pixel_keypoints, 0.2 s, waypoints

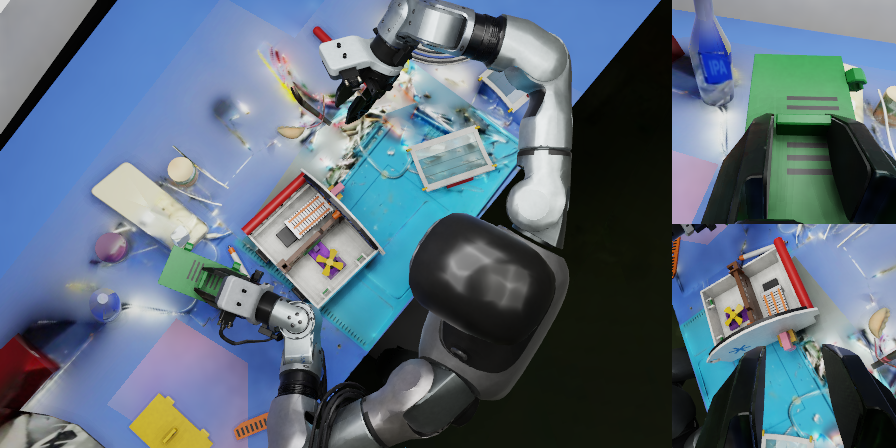R 14 -167 1018, -50 61 62, -36 -79 49, 29. L -204 88 1089, -89 -33 32, 39 -91 12, 28. Camera 1206, 0 -18 -98

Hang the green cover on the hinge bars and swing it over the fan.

R555235500517350499503310501 L446631497387561490380577493
